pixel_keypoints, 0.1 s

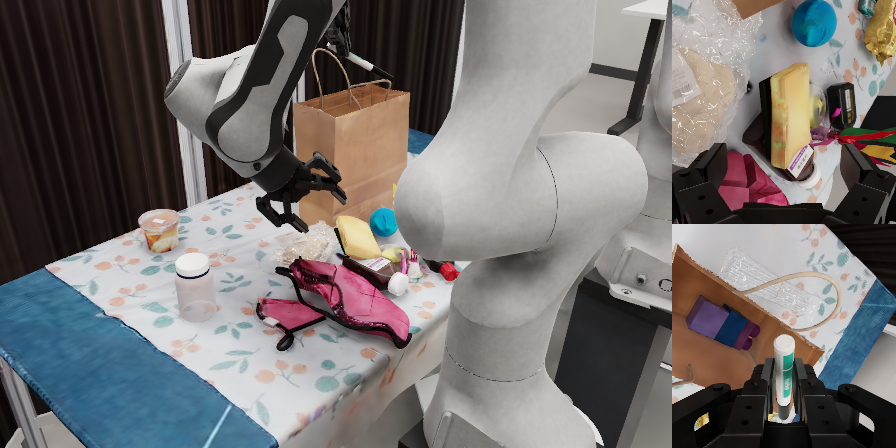R 13 -331 1105, 17 58 80, 16 -81 56, 12. L -23 -19 1023, 61 56 56, 78 -57 -27, 76. Camera 616, 1 -87 -49

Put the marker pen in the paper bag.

R495154505506244508507233502 L443423505506467508472505502
